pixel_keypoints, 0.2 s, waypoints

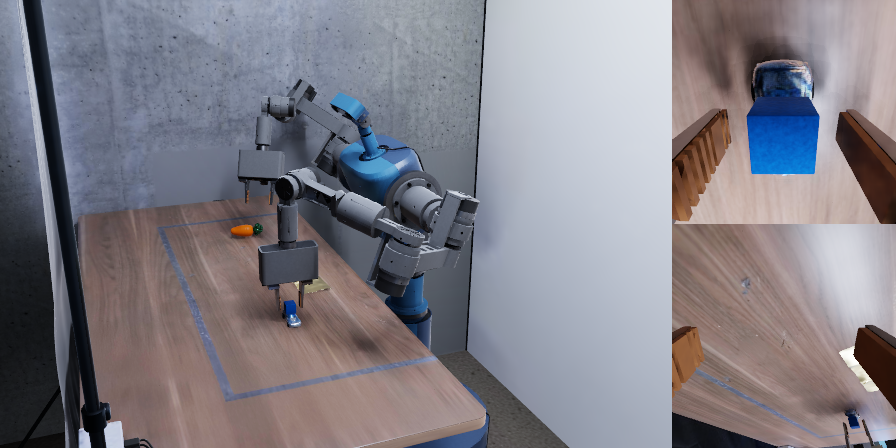R -236 -74 2058, -7 100 -3, 99 6 -16, 68. L -112 192 1621, 0 94 35, 95 -11 28, 48. Base. Camera 778, 0 -94 -34

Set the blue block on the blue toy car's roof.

R426406500 L453548499467613498441619500 B500500500
